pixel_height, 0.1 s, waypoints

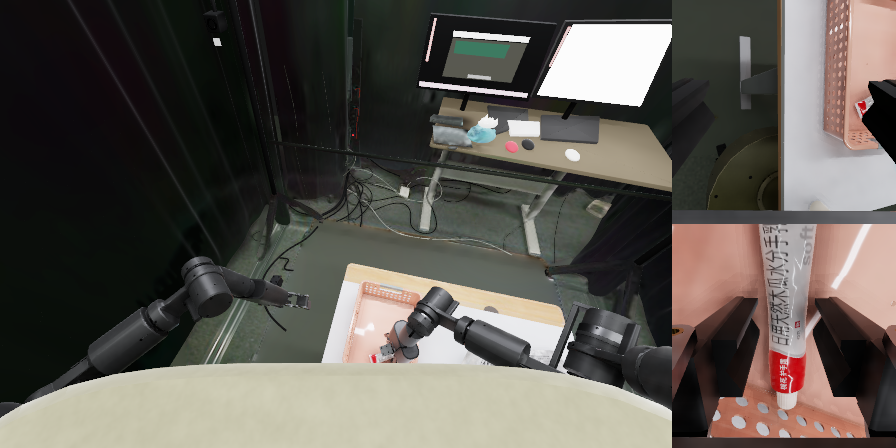R 172 963 295, -3 99 12, -24 -12 96, 31. L -119 766 367, 42 88 22, 90 -37 -23, 76. Base. Camera 988, 0 75 66, 100 1 0

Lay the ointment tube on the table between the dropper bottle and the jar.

R392354021500500500502 L295305223500500500501 B500500500
